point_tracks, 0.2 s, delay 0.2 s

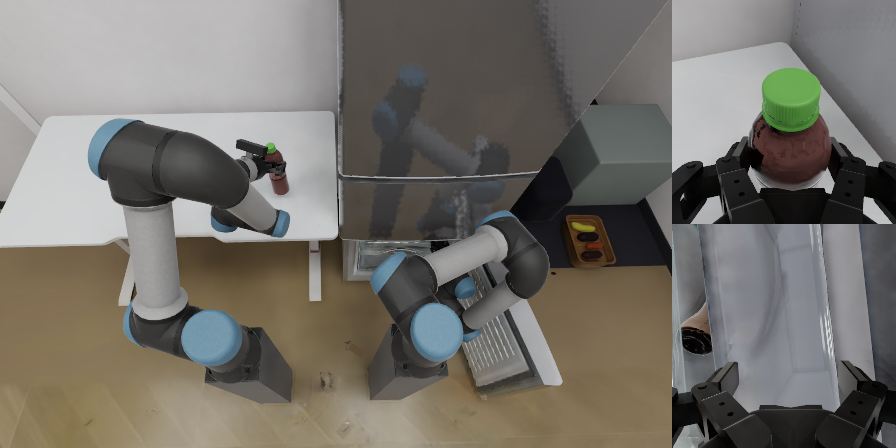R 397 25 1520, -24 -75 62, 9 -65 -75, 84. L -204 -204 1229, 36 -30 88, 91 32 -26, 60. Camera 1560, 0 -49 -87
0: (446.1, 253.7, 1.446)
1: (430.0, 238.1, 1.559)
2: (437.5, 221.7, 1.481)
10: (253.6, 167.9, 1.123)
11: (284.5, 165.2, 1.218)
12: (263.6, 158.5, 1.239)

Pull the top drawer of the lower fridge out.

0: (446.3, 254.2, 1.447)
1: (430.1, 238.6, 1.561)
2: (437.7, 222.2, 1.482)
10: (254.2, 169.3, 1.100)
11: (280.5, 167.4, 1.202)
12: (270.0, 165.7, 1.215)
